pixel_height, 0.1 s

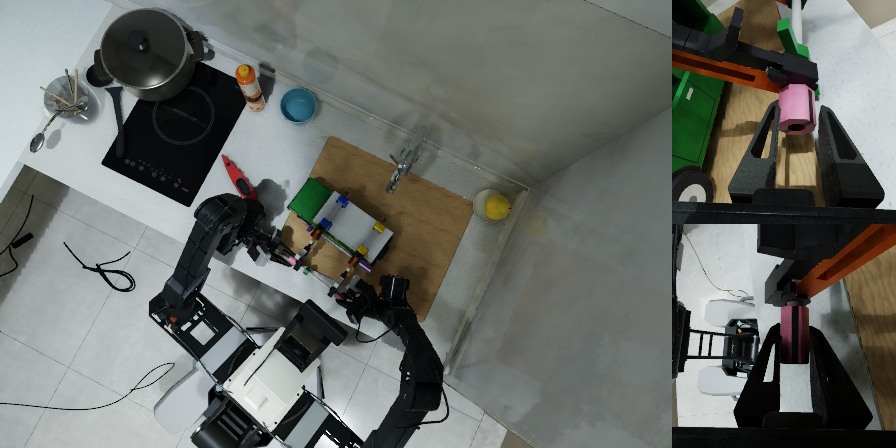R 26 1400 10, -74 63 22, 56 41 72, 18. L -119 1401 123, 84 29 -46, -54 43 -72, 24. Camera 1458, 1 99 16, 100 -1 0

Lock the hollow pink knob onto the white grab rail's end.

R342299058500500500513 L291260056498500501476
